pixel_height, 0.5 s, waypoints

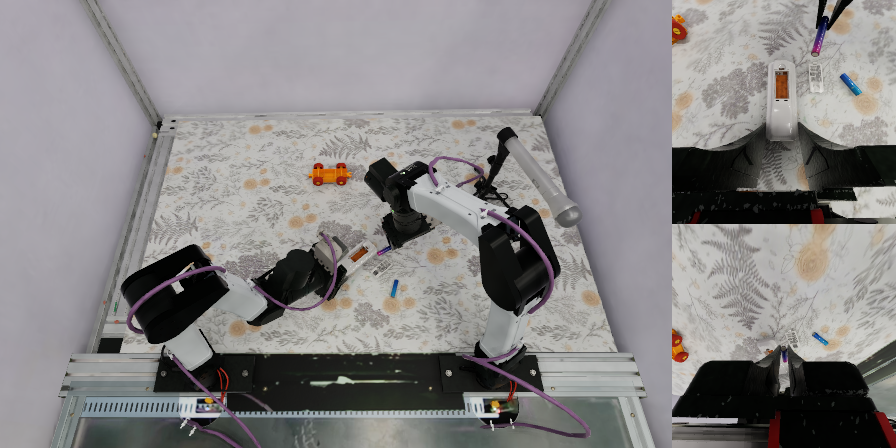R 115 880 457, 18 98 11, 38 4 -93, 10. L -20 935 414, 68 44 59, 66 -1 -75, 46. Camera 954, -2 86 50, 100 3 0

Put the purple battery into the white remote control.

R375237081508469487490 L333279000493500509455
